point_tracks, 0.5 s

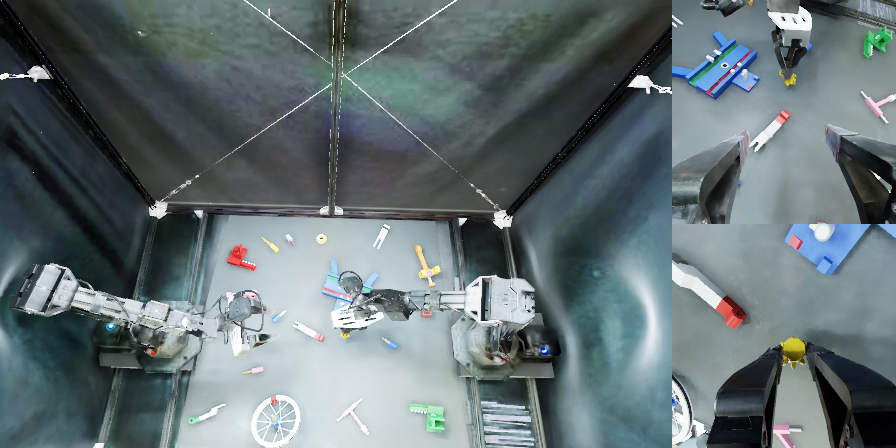R 29 311 1199, -31 50 80, 92 -6 40, 16. L -167 262 1067, 85 11 52, 24 79 -56, 60. Camera 1269, 3 -43 -90
0: (360.7, 316.3, 1.102)
1: (340.4, 330.4, 1.192)
2: (351.4, 328.5, 1.206)
10: (227.1, 325.0, 1.005)
11: (274.7, 338.4, 1.045)
12: (269.9, 310.0, 1.089)

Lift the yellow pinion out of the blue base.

0: (361.6, 318.2, 1.124)
1: (344.5, 331.7, 1.217)
2: (350.6, 330.7, 1.224)
10: (227.2, 325.0, 1.004)
11: (274.7, 338.4, 1.045)
12: (270.0, 310.0, 1.089)
